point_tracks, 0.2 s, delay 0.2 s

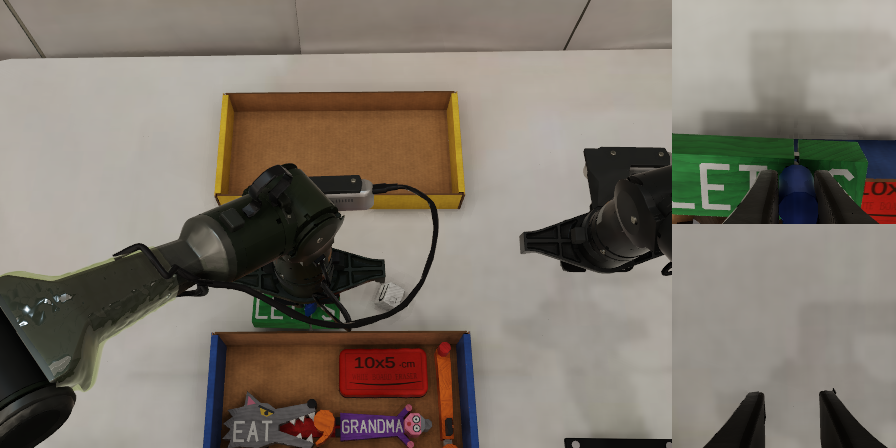R 275 35 773, 2 24 97, 100 0 -2, 22. L -29 79 773, 1 41 91, 100 -3 1, 16. Camera 857, -2 -40 -92
0: (620.5, 230.4, 0.656)
1: (561.4, 254.8, 0.773)
2: (599.0, 254.8, 0.772)
10: (305.1, 255.5, 0.664)
11: (325.9, 293.8, 0.773)
12: (294.4, 294.9, 0.773)

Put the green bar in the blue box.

0: (620.5, 230.3, 0.656)
1: (561.4, 254.8, 0.773)
2: (599.1, 254.8, 0.772)
10: (287.7, 284.6, 0.644)
11: (306.7, 317.6, 0.754)
12: (288.6, 318.6, 0.754)
